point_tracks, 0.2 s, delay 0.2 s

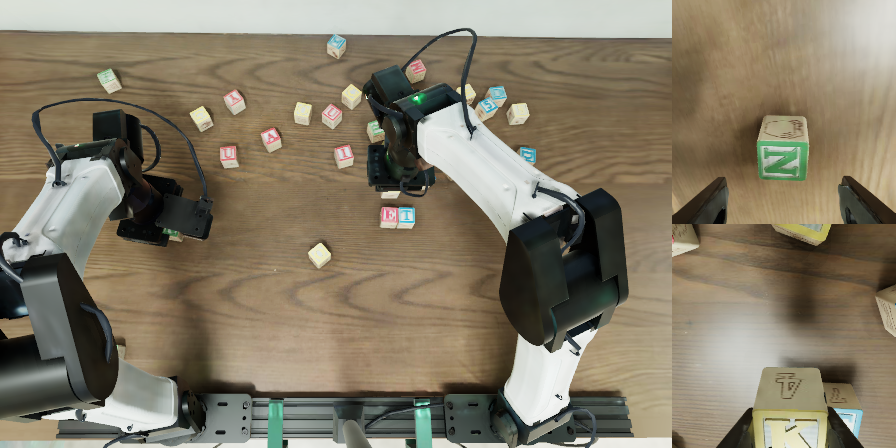R 97 -70 772, -4 26 96, 100 0 5, 29. L -289 -1 758, -2 27 96, -17 95 -27, 53. Camera 787, 2 -32 -95
0: (405.0, 155.3, 0.657)
1: (377.6, 183.6, 0.771)
2: (405.7, 183.6, 0.774)
10: (138.2, 200.9, 0.643)
11: (160.9, 244.2, 0.748)
12: (172.4, 203.5, 0.768)

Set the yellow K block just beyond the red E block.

0: (405.1, 155.1, 0.657)
1: (380.7, 183.6, 0.771)
2: (402.7, 183.6, 0.773)
10: (134.2, 200.1, 0.642)
11: (156.3, 242.6, 0.748)
12: (168.3, 201.3, 0.767)
